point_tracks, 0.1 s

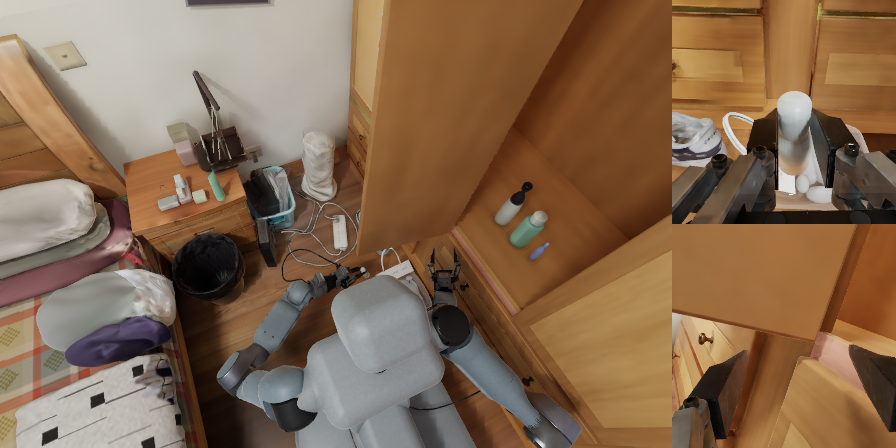R 391 93 1233, 10 -92 38, 92 -5 -38, 68. L 115 195 1429, 87 -25 44, 45 75 -48, 20. Camera 1632, 0 -52 -86
0: (444.7, 282.4, 1.187)
1: (431.6, 250.1, 1.249)
2: (456.9, 249.5, 1.216)
10: (338.8, 279.5, 1.376)
11: (365.8, 274.4, 1.419)
12: (361.1, 266.7, 1.438)

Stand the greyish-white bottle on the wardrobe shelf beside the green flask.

0: (439.0, 285.7, 1.204)
1: (424.0, 254.7, 1.270)
2: (448.4, 252.5, 1.239)
10: (344.5, 276.4, 1.364)
11: (370.8, 269.4, 1.408)
12: (368.5, 265.4, 1.418)
